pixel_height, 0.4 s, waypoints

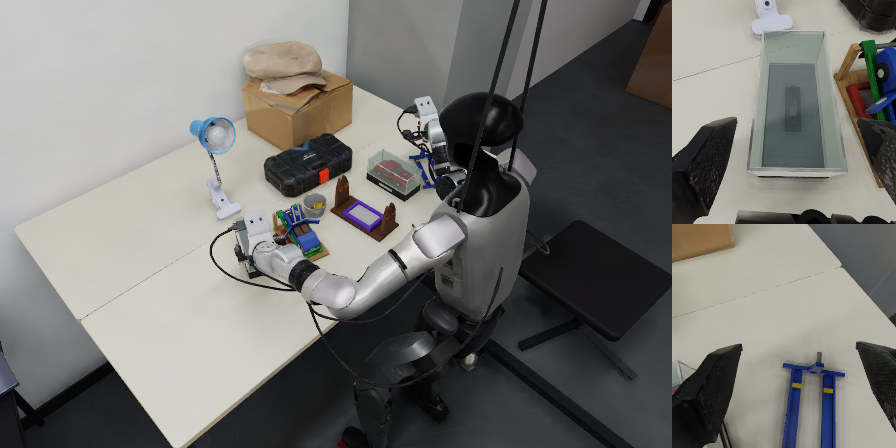R 236 839 1228, -23 56 79, 94 -9 33, 78. L -187 867 808, -29 54 79, 94 0 34, 82. Camera 961, 0 71 71, 100 0 0

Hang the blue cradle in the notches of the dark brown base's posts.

R427149072481516503499 L257243095
